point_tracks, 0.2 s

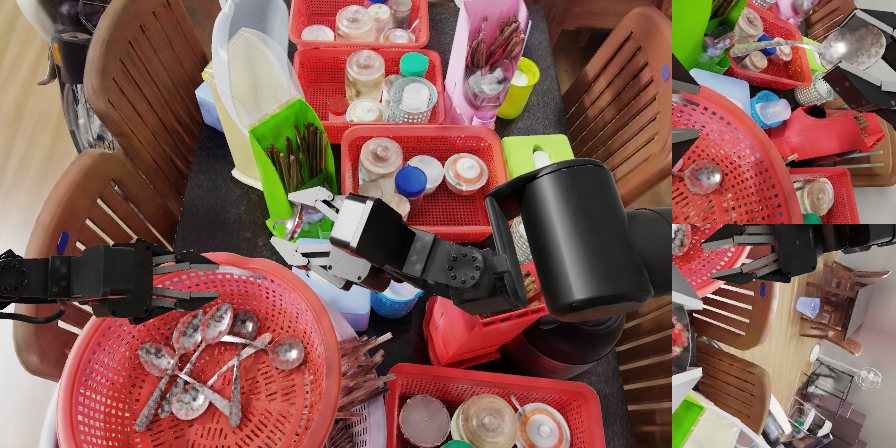R -46 -1 570, -81 -24 54, 36 -93 13, 43. L -161 70 632, 75 7 65, 5 98 -17, 27. Camera 880, 0 -48 -88
0: (388.5, 252.5, 0.505)
1: (283.7, 250.3, 0.565)
2: (304.9, 196.9, 0.574)
10: (100.7, 281.3, 0.553)
11: (204.3, 300.8, 0.628)
12: (204.0, 262.2, 0.636)

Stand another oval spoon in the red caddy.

0: (378.6, 207.4, 0.531)
1: (290.2, 197.4, 0.604)
2: (312.8, 160.5, 0.612)
10: (85.0, 301.4, 0.526)
11: (190.8, 318.4, 0.611)
12: (183.6, 268.6, 0.624)
